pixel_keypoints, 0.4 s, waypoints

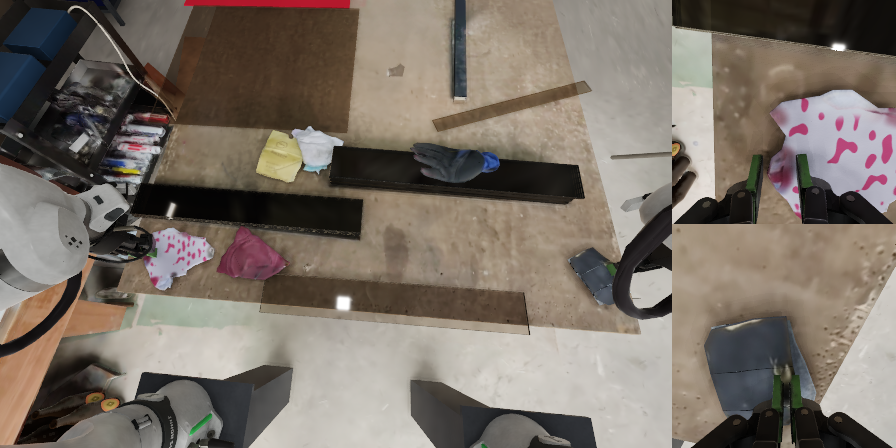R 603 94 621, 4 36 93, 96 -27 6, 9. L -454 68 691, 4 35 93, 100 -7 -2, 31. Camera 675, -4 -36 -93

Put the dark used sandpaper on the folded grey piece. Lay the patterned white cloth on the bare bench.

R836543517775567515784563514 L271519500320541500301544500
